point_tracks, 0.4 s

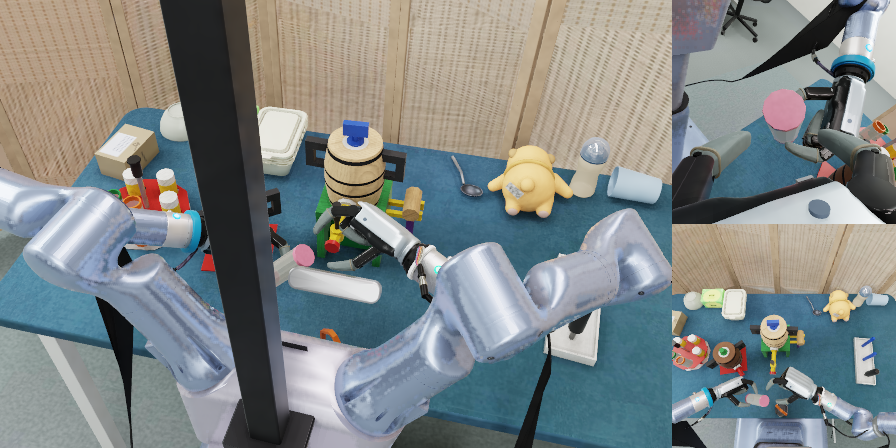R -16 37 1058, -90 41 15, -38 -90 21, 50, tips 3 65 133, 5 135 140, -7 87 84, -25 86 81, -44 91 80. L -101 80 1113, 67 68 -29, 62 -31 72, 38, tips 0 64 137, 1 125 145, 11 83 87, 29 84 82, 48 90 80. Camera 1050, 0 -69 -72
0: (394.4, 216.1, 1.039)
1: (334.1, 267.1, 1.051)
2: (317.8, 227.4, 1.065)
3: (0.003, 0.065, 0.133)
4: (0.005, 0.135, 0.140)
5: (-0.007, 0.087, 0.084)
6: (-0.025, 0.086, 0.081)
7: (-0.044, 0.091, 0.080)
10: (231.0, 223.1, 1.147)
11: (287.2, 265.9, 1.133)
12: (263.6, 278.2, 1.092)
13: (0.000, 0.064, 0.137)
14: (0.001, 0.125, 0.145)
15: (0.011, 0.083, 0.087)
16: (0.029, 0.084, 0.082)
17: (0.048, 0.090, 0.080)

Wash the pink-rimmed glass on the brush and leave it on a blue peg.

0: (389.6, 218.2, 1.041)
1: (330.1, 270.9, 1.051)
2: (312.4, 227.6, 1.067)
4: (0.005, 0.134, 0.140)
10: (232.5, 222.7, 1.147)
11: (285.8, 266.6, 1.126)
12: (268.8, 275.5, 1.097)
14: (0.001, 0.124, 0.145)
